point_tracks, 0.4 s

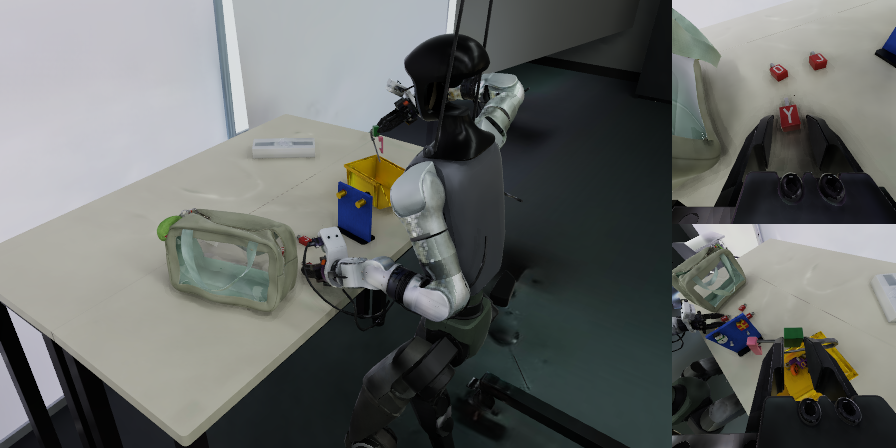R 111 -236 1486, -83 55 7, -16 -36 92, 20. L -51 95 1294, -55 2 84, 83 -15 54, 34. Camera 760, 0 -86 -52
0: (421.0, 102.1, 1.478)
1: (382.4, 131.1, 1.468)
2: (378.7, 127.6, 1.505)
10: (343.5, 270.2, 1.194)
11: (323.2, 265.4, 1.309)
12: (301.9, 270.0, 1.279)

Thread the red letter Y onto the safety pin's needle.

0: (410.7, 101.6, 1.449)
1: (376.8, 134.2, 1.424)
2: (372.1, 132.9, 1.449)
10: (342.9, 271.1, 1.196)
11: (317.6, 267.9, 1.304)
12: (306.8, 270.3, 1.289)
